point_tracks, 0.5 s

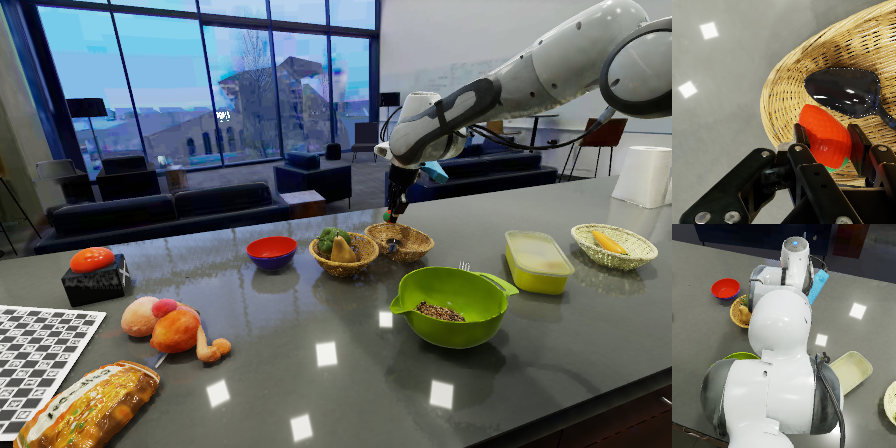R 164 -26 949, -12 81 58, 6 59 -81, 34. Camera 416, -4 -94 -35
0: (401.8, 178.7, 0.879)
1: (390.3, 209.9, 0.971)
2: (393.9, 220.4, 0.927)

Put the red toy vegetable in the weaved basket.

0: (403.3, 177.1, 0.872)
1: (392.8, 212.2, 0.949)
2: (394.3, 216.1, 0.933)
